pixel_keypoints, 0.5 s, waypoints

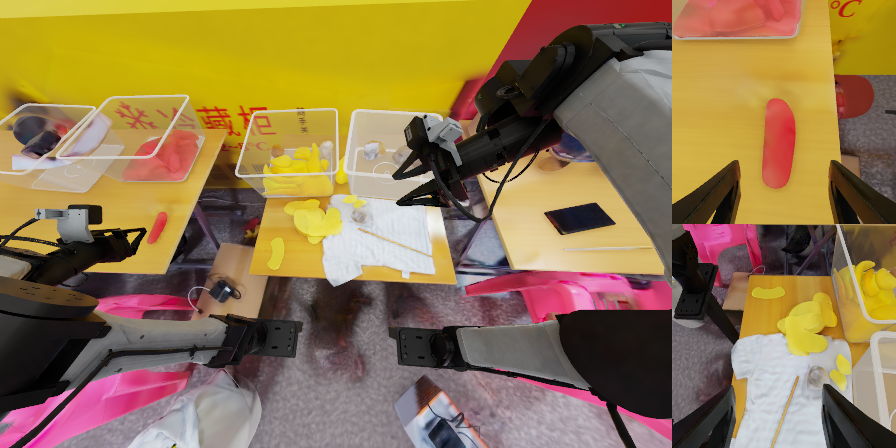R 123 -67 348, -74 30 60, 0 -89 45, 58. L -540 21 487, -7 -43 90, 100 -3 6, 59. Camera 509, -4 -44 -90

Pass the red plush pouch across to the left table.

R643395499569475496563420503 L216555374299503397258501384
